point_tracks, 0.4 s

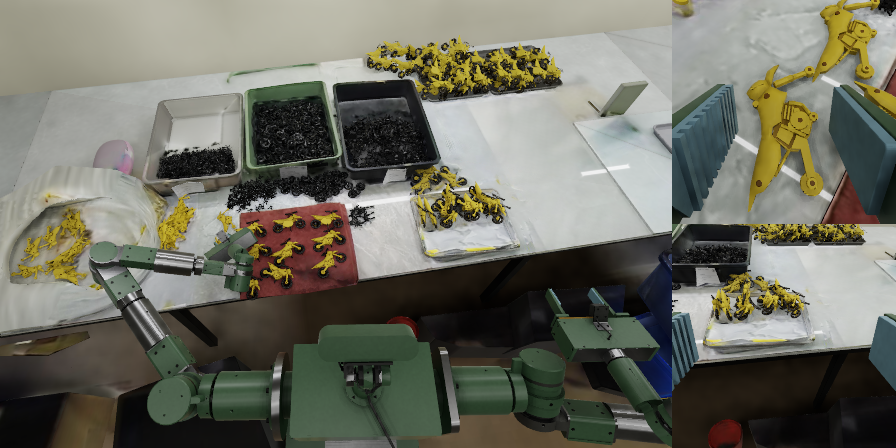R 522 159 810, 1 -57 82, 100 -3 -4, 86. L -382 59 1246, -47 -12 87, 76 -55 33, 46. Camera 1136, -1 -53 -85
0: (603.8, 341.5, 0.712)
1: (547.6, 296.7, 0.812)
2: (596.6, 295.5, 0.808)
10: (231.3, 247.8, 1.141)
11: (231.8, 235.9, 1.257)
12: (215.0, 246.9, 1.235)

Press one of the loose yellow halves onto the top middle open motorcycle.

0: (603.8, 341.6, 0.712)
1: (547.6, 296.7, 0.812)
2: (596.7, 295.5, 0.808)
10: (232.7, 249.7, 1.154)
11: (233.2, 237.7, 1.270)
12: (216.4, 248.7, 1.248)
